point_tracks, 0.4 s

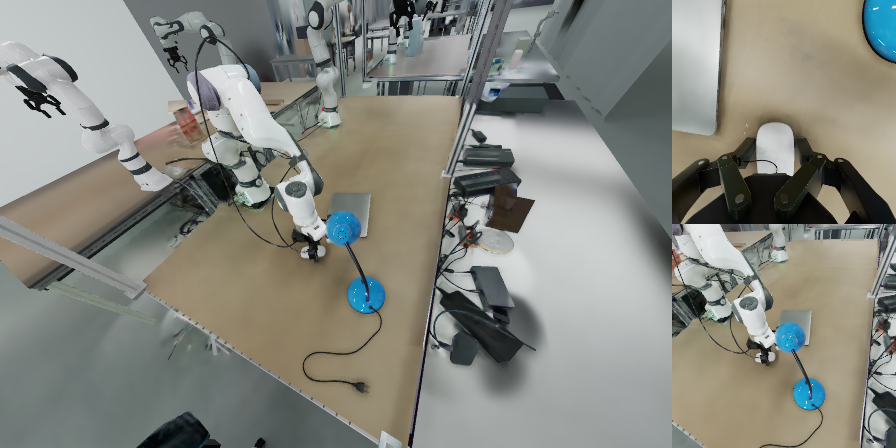R -82 128 890, 12 66 74, 0 75 -66, 63. Camera 745, -12 -65 -75
0: (312.0, 236.1, 0.800)
1: (318.1, 245.0, 0.917)
2: (316.9, 260.7, 0.862)

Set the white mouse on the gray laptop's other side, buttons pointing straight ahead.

0: (312.0, 236.1, 0.801)
1: (318.1, 246.9, 0.910)
2: (317.2, 258.4, 0.870)
